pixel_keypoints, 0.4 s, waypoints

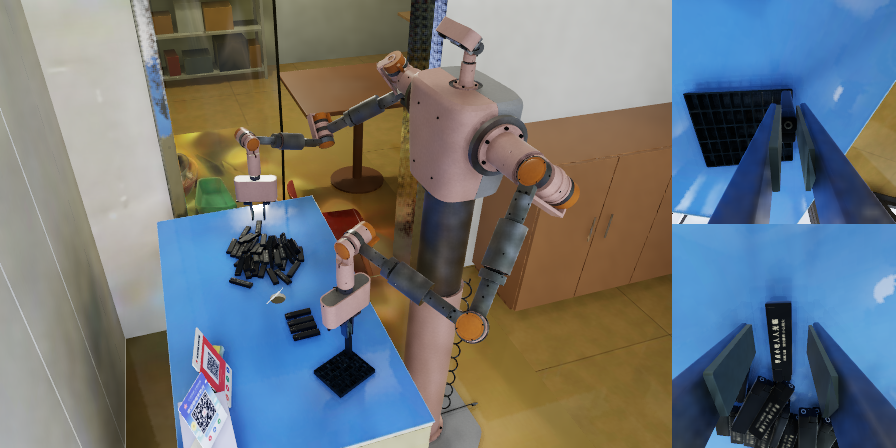R -282 -29 1988, 0 83 56, 100 -2 3, 34. L 29 284 1447, 4 78 63, 74 -44 50, 9. Camera 1141, 0 -83 -56

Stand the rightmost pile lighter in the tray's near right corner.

R421446500418488500430488500 L512608508514654502509660505
